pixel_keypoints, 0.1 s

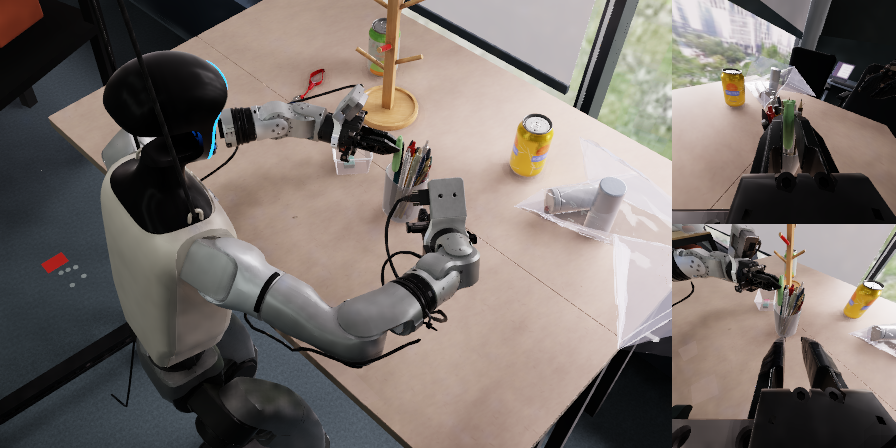R 146 -18 1185, -11 -44 89, 99 -8 8, 18. L 100 -133 1316, 95 27 -13, -27 60 -75, 11. Camera 1069, 0 -64 -77

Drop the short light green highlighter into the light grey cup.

R613537500584484500605481500 L491372510555405512559393508
